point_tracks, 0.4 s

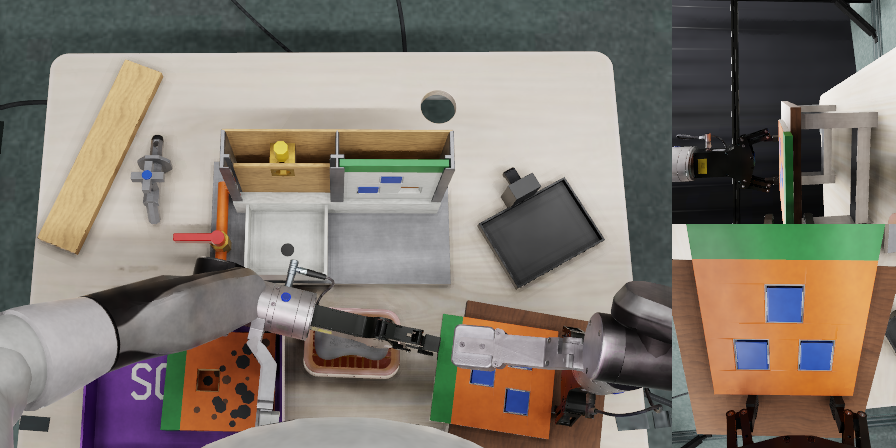R 262 175 960, 0 25 97, 15 -96 25, 68. L 103 141 977, 97 23 0, -5 24 97, 29. Camera 1092, 0 -25 -97
0: (595.1, 367.8, 0.843)
1: (560.7, 415.4, 0.949)
2: (567.0, 338.4, 0.970)
10: (324.6, 320.4, 0.978)
11: (421.2, 346.4, 1.001)
12: (427.8, 342.2, 0.953)

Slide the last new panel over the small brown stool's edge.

0: (595.1, 367.8, 0.843)
1: (560.7, 416.0, 0.949)
2: (567.1, 337.9, 0.971)
10: (338.1, 323.0, 0.978)
11: (434.4, 348.6, 1.002)
12: (441.7, 344.4, 0.953)
